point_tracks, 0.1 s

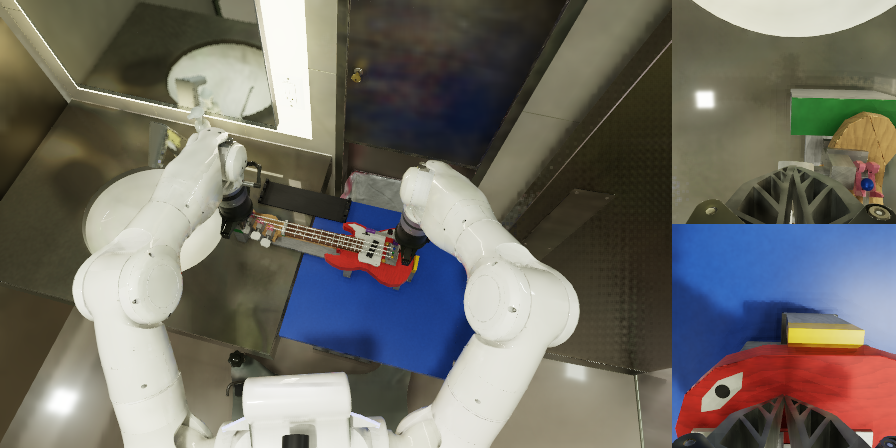R 177 62 1068, -2 44 90, -24 87 -43, 0. L -231 5 1080, -1 45 89, 25 -87 44, 0. Camera 1083, 1 -44 -90
0: (415.7, 228.0, 0.960)
1: (407.6, 245.3, 1.072)
2: (406.3, 252.5, 1.063)
10: (235.2, 202.6, 0.973)
11: (245.9, 222.6, 1.085)
12: (243.2, 229.5, 1.076)

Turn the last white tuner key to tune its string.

0: (415.5, 228.7, 0.962)
1: (407.5, 246.0, 1.074)
2: (406.1, 253.3, 1.065)
10: (231.9, 201.7, 0.974)
11: (242.5, 221.5, 1.086)
12: (239.8, 228.5, 1.077)
